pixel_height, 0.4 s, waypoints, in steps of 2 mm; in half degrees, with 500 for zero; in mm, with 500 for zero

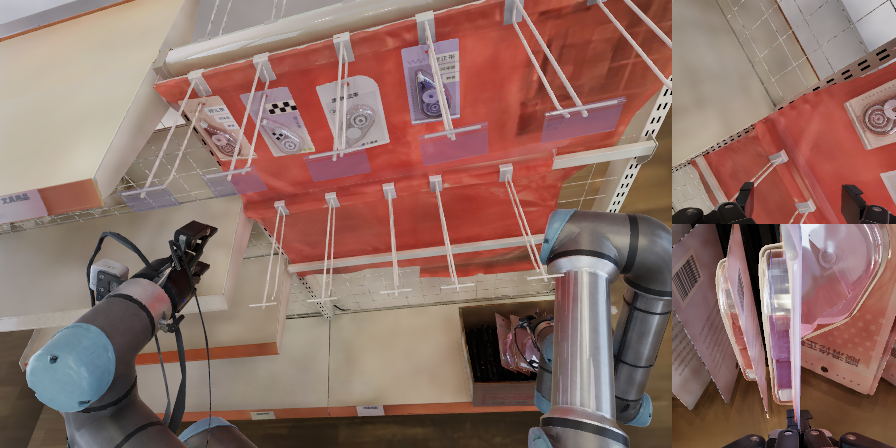R 296 1233 486, 11 79 61, -98 0 18, 3. L -362 495 375, 2 55 84, 51 -73 46, 69. Camera 1478, -21 78 60, 97 26 0

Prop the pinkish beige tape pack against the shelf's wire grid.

R539315126500500502498 L206248492500500500501
